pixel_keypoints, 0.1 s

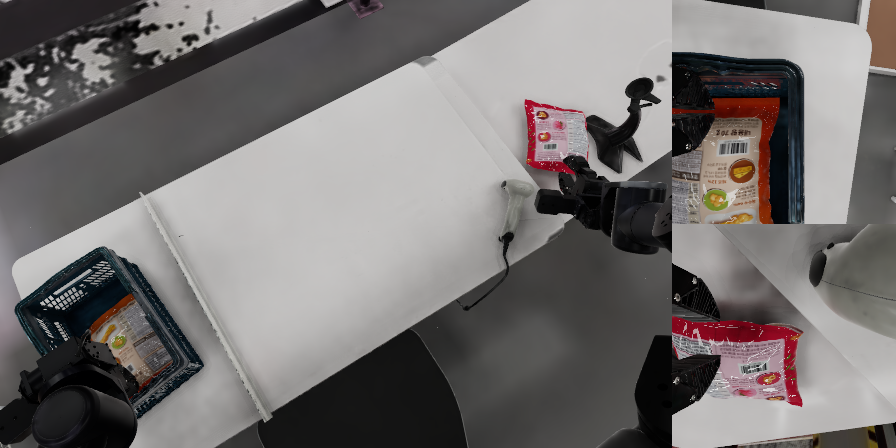R 574 -135 1148, 7 -52 85, 3 -85 -52, 29. L -391 301 872, -1 39 92, -63 -72 29, 3. Camera 1068, 0 -32 -95

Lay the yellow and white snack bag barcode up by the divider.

R751458484729440488736407484 L265730500292732499296743501
